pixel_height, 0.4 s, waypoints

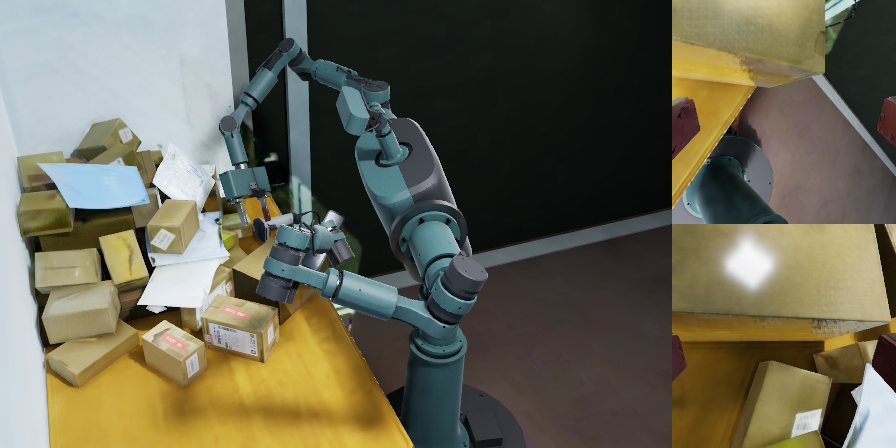R -225 1164 1726, 28 77 -58, -58 -34 -74, 86. L -37 1152 1556, -5 73 68, 46 -59 67, 86. Base. Head 0 72. Camera 1350, 0 56 83, 100 0 0

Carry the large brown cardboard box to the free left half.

R252238142500494500500 L317267145509491510500 B500500500
